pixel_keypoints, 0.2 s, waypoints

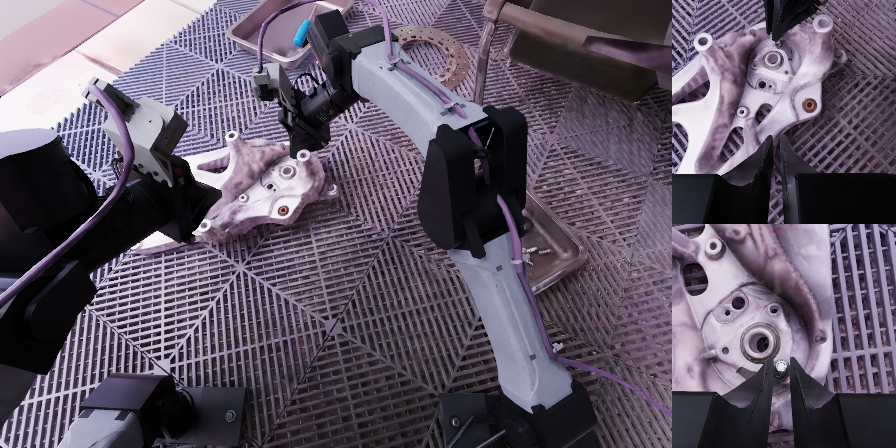R -83 -143 626, -75 38 54, -8 -87 49, 11. L -168 -44 439, 44 -53 73, 88 42 -23, 5. Camera 565, -1 -44 -90

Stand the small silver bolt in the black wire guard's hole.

R504342509458400513458389504 L298527500383456501370447499
